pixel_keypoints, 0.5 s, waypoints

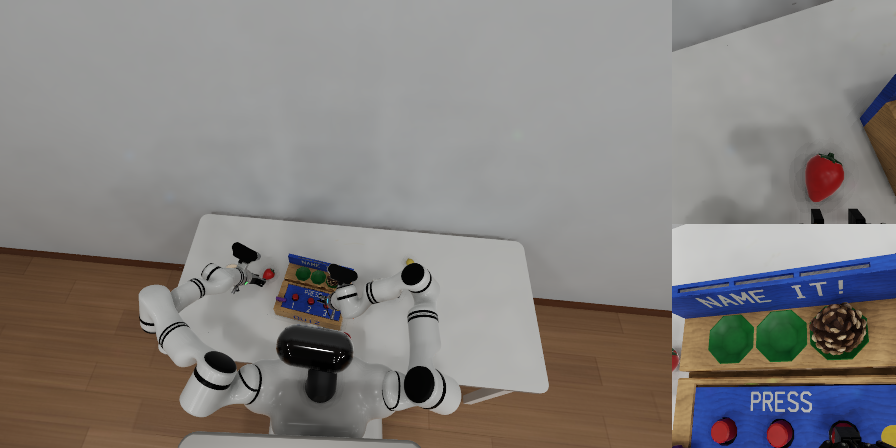R -32 284 1342, -20 23 95, 93 35 11, 0. L -291 209 1416, 20 17 97, 87 43 -25, 25. Camera 1396, 1 -51 -86

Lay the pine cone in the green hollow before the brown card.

R498612490488612491493614491 L411580500430587499418577501
